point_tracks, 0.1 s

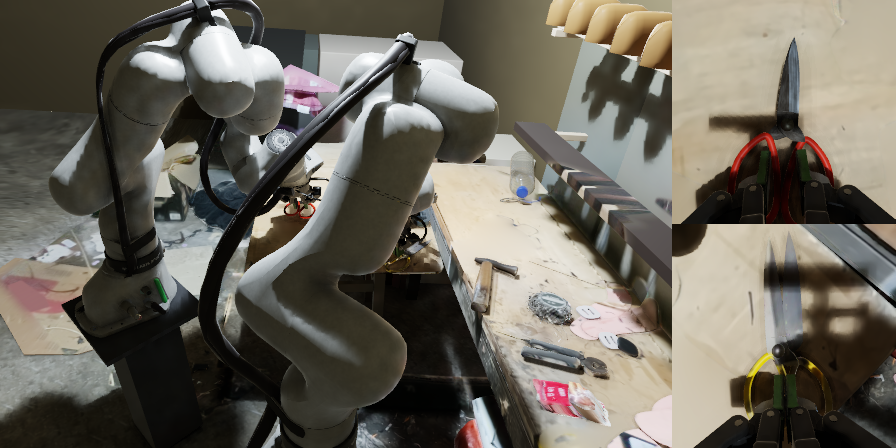R 162 67 1347, 15 71 69, 67 44 -59, 0. L -102 -59 1512, 7 38 92, 100 2 -8, 20. Camera 840, 0 -83 -56
0: (395.6, 216.7, 1.264)
1: (395.9, 248.1, 1.353)
2: (401.6, 251.7, 1.341)
10: (295.1, 184.9, 1.402)
11: (307.8, 203.8, 1.511)
12: (294.0, 203.5, 1.514)

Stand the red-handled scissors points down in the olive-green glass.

0: (395.4, 213.4, 1.262)
1: (396.2, 244.8, 1.351)
2: (402.0, 248.4, 1.339)
10: (294.8, 183.4, 1.400)
11: (304.2, 202.3, 1.510)
12: (297.3, 202.2, 1.512)
